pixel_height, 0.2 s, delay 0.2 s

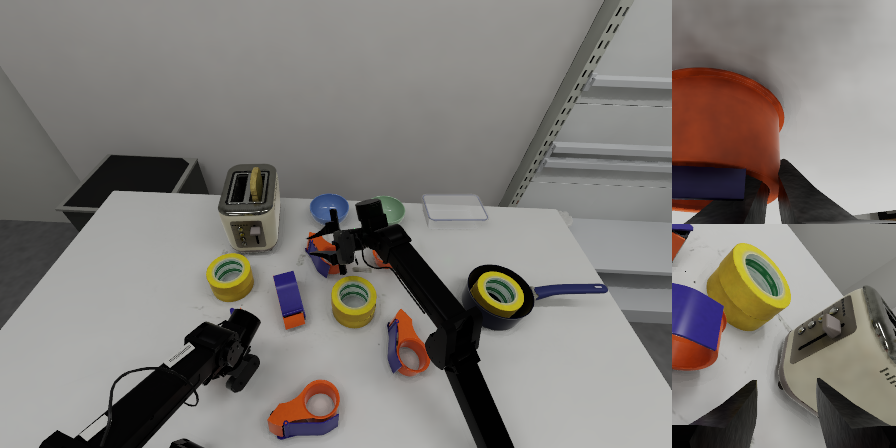R -52 657 557, -93 35 13, -18 -72 67, 36. L -296 760 290, -53 81 26, -48 -3 -88, 7. Camera 802, 1 72 70, 100 -2 0

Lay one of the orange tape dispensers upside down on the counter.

R310249132497497499499 L203361037501501499493
